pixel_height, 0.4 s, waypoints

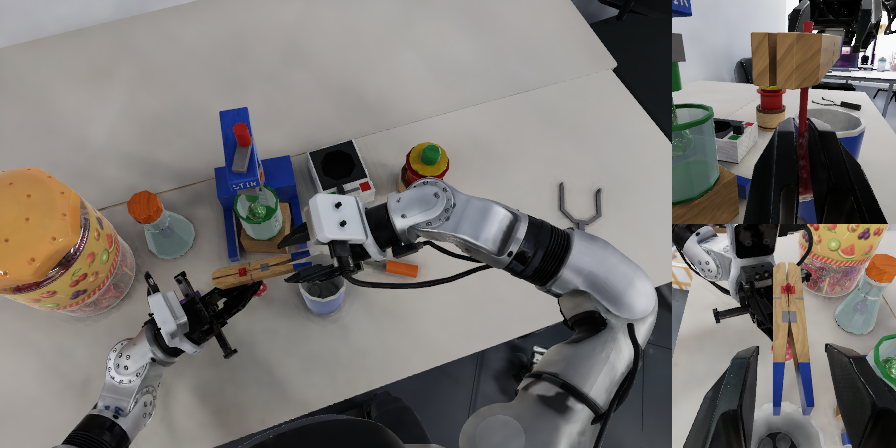R -53 500 170, -89 40 -19, -22 -3 97, 36. L -105 549 157, 83 -24 51, 53 0 -85, 4. Camera 680, 0 92 40, 100 0 0

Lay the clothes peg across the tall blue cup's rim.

R260270174499500499501 L252282132500500500496
